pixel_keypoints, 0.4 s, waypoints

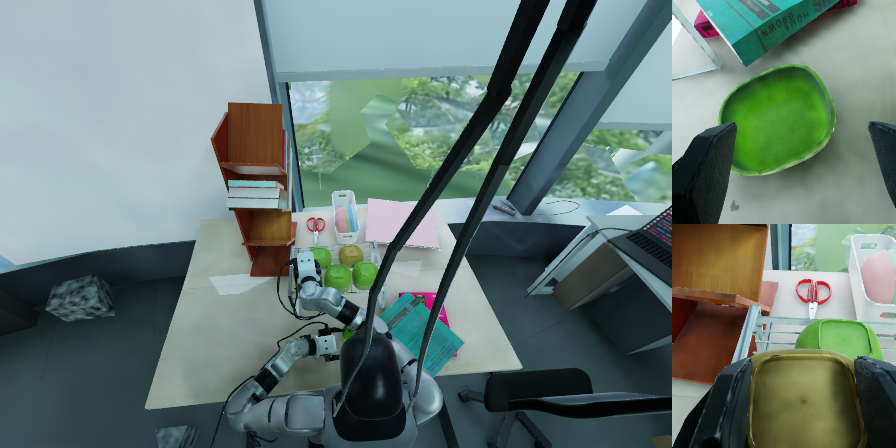R -97 125 915, -16 -45 88, 98 -14 11, 48. L 26 385 916, 88 7 47, 13 91 -39, 63. Camera 1021, -1 -67 -74

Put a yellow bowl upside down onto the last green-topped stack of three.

R474598516467563516475561511 L481688510515693517513668502
